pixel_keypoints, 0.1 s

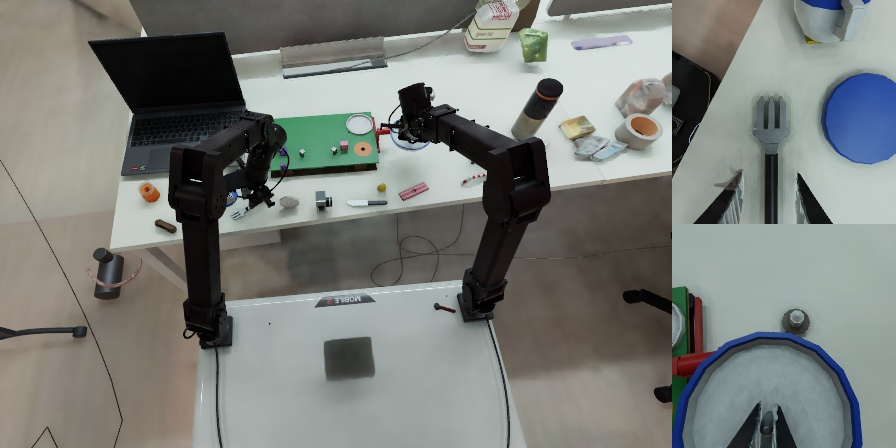R 206 -253 996, 10 -21 97, 99 11 -7, 8. L -236 -61 995, -35 61 71, -57 -74 36, 33. Camera 886, -2 -46 -89

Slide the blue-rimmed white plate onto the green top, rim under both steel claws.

R571352495559355495567356497 L422419500408454501419479499
